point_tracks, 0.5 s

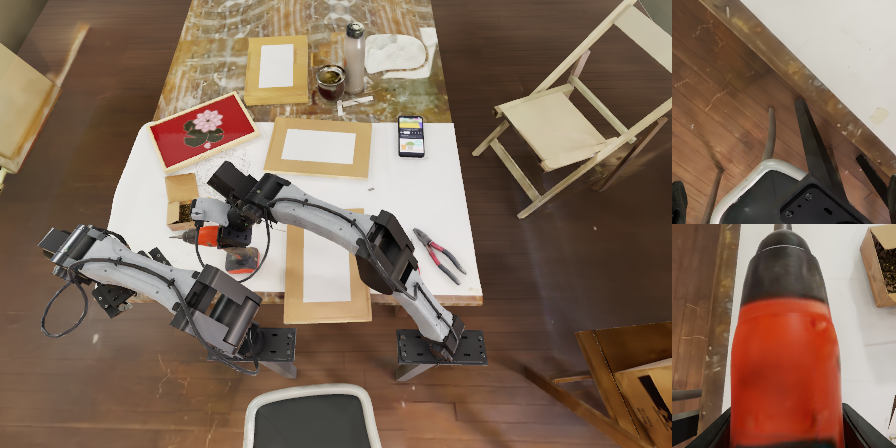R -264 27 856, -60 40 69, -4 -88 48, 47. L -409 137 789, -6 38 92, 73 -62 30, 98. Camera 933, -2 -46 -89
0: (245.6, 213.9, 0.774)
1: (221.8, 248.5, 0.840)
2: (224.9, 223.0, 0.872)
10: (120.3, 273.6, 0.678)
11: (170.6, 269.6, 0.807)
12: (122.6, 306.1, 0.771)

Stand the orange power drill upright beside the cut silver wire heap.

0: (247.8, 219.5, 0.795)
1: (226.5, 260.2, 0.856)
2: (231.8, 222.9, 0.906)
10: (120.3, 273.6, 0.678)
11: (170.6, 269.5, 0.807)
12: (122.5, 306.2, 0.771)
